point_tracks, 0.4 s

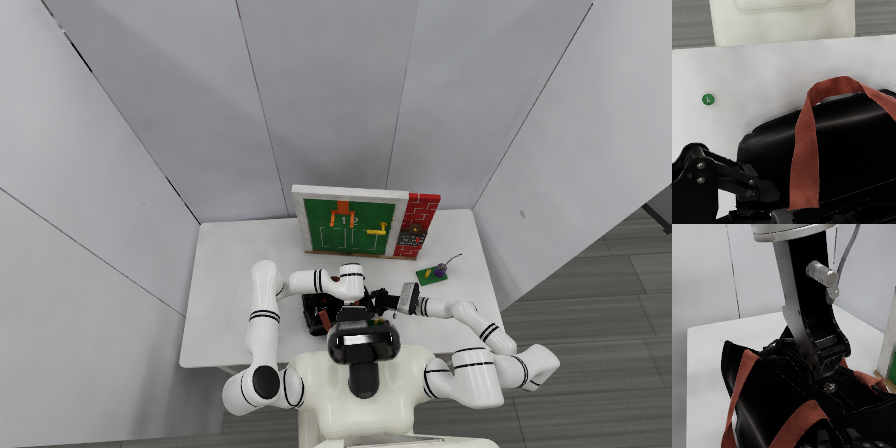R 105 256 1226, -81 3 58, 29 -84 46, 18. L 37 235 1216, 0 31 95, -100 -3 0, 2. Camera 1371, -2 -49 -87
0: (400.0, 303.7, 1.156)
1: (365.8, 305.4, 1.217)
2: (368.7, 295.0, 1.234)
10: (348.3, 289.7, 1.102)
11: (343.7, 294.6, 1.216)
12: (350.3, 294.8, 1.216)

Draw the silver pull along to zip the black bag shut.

0: (400.0, 303.6, 1.156)
1: (366.5, 302.9, 1.221)
2: (368.0, 297.4, 1.230)
10: (352.0, 288.7, 1.102)
11: (348.0, 293.4, 1.216)
12: (354.0, 293.6, 1.216)
